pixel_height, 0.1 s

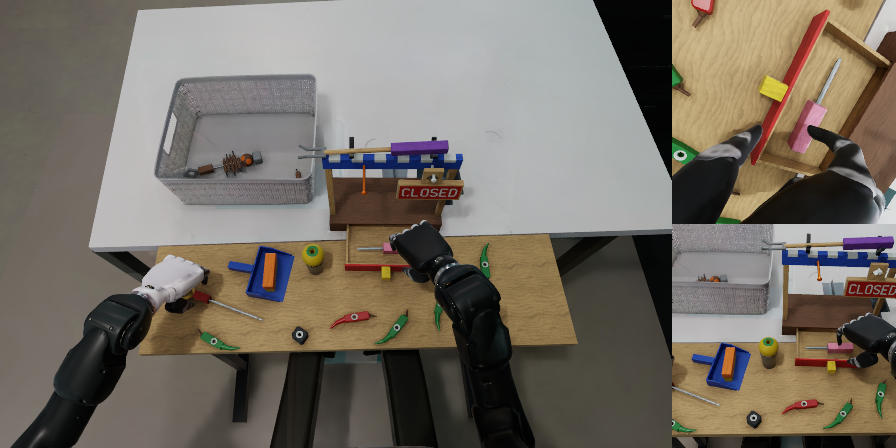R 91 794 323, -20 96 18, -41 -25 88, 38, tips 2 86 168, 2 142 186, -10 96 122, -27 101 119, -48 106 117. L -317 827 270, 0 100 -1, 38 1 93, 42, tips -5 96 166, -3 155 173, 7 109 114, 24 112 115, 42 111 114. Camera 862, -4 89 45, 100 4 0

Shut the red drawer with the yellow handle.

R407275052505484495508t500500500i500500500r500500500 L198293035500500500498t500499500i500500500
